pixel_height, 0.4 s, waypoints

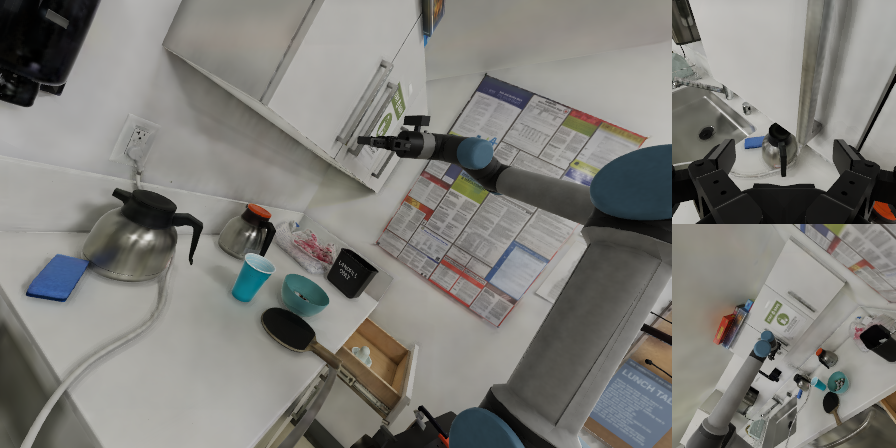R 20 -122 755, -83 47 -30, -34 0 94, 85. Camera 433, 9 15 98, 85 -52 0

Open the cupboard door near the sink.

R358136553500500500500
